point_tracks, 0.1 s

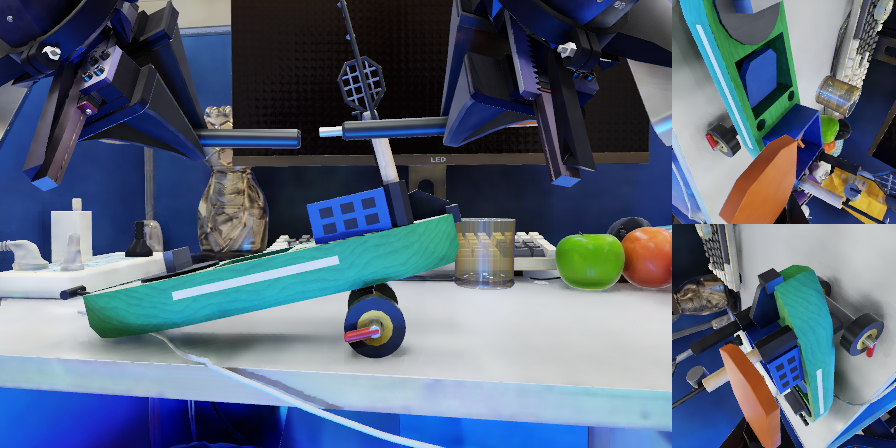R 70 -61 308, -30 45 84, 0 88 -47, 11. L -90 -52 317, 43 51 74, 0 -83 56, 11. Camera 111, 0 -100 -4
0: (600.0, -61.6, 0.207)
1: (450.8, 102.7, 0.315)
2: (456.2, 143.0, 0.301)
10: (15.8, -31.3, 0.228)
11: (194.1, 122.0, 0.326)
12: (185.8, 158.7, 0.308)

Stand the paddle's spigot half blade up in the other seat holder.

0: (606.6, -69.2, 0.211)
1: (456.6, 108.1, 0.314)
2: (460.5, 133.2, 0.304)
10: (11.3, -37.3, 0.228)
11: (186.3, 129.8, 0.321)
12: (180.3, 152.8, 0.309)
